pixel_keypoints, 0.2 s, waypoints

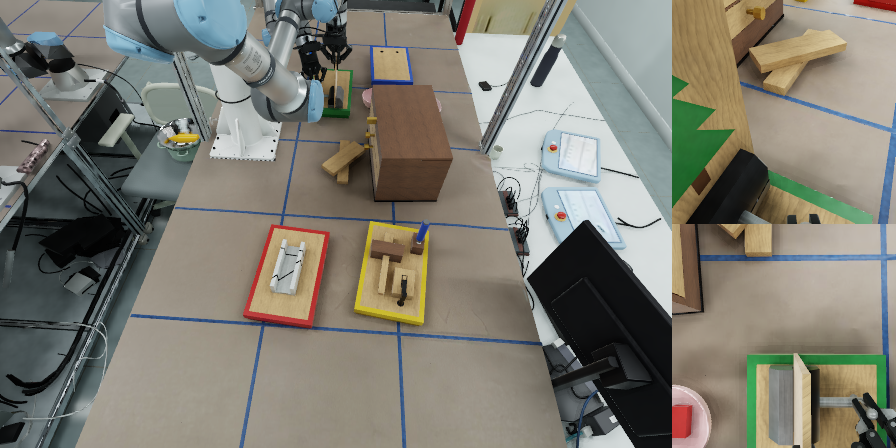R 1 -649 1417, -1 58 82, -100 -6 3, 6. L -83 -586 1514, 25 95 20, -93 29 -21, 12. Camera 1006, 1 -57 -82

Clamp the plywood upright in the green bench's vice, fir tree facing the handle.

R500221501502266501499266501 L474259500480302501484300499
